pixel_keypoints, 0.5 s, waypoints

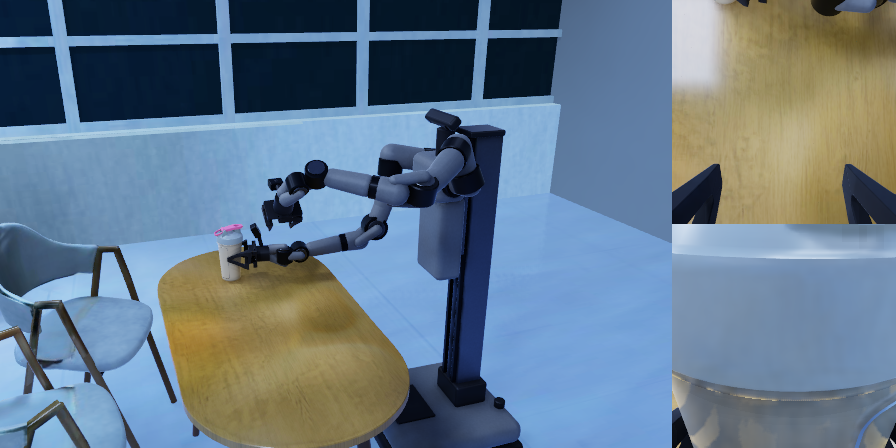R -369 109 2068, -98 5 -17, -18 -34 92, 76. L -167 6 1754, -18 58 79, 94 -13 31, 61. Base. Camera 900, 0 -94 -34

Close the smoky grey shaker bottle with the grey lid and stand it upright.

R430544500396552508395542492 L449465500458499500429505499 B500500500
